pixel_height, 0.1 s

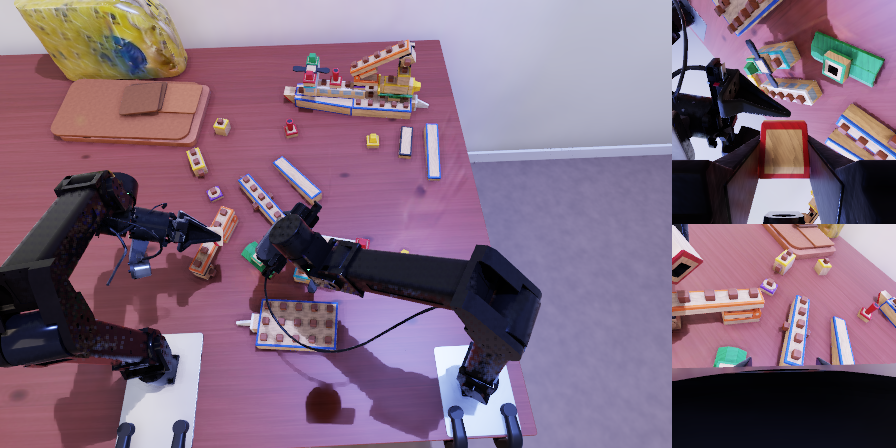R -124 737 385, -50 55 66, 61 -32 73, 61. L -239 697 347, 84 53 7, -47 67 57, 31. Camera 851, 0 88 47, 100 0 0

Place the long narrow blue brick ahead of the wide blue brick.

R275220100492505502501 L213235154500500500469
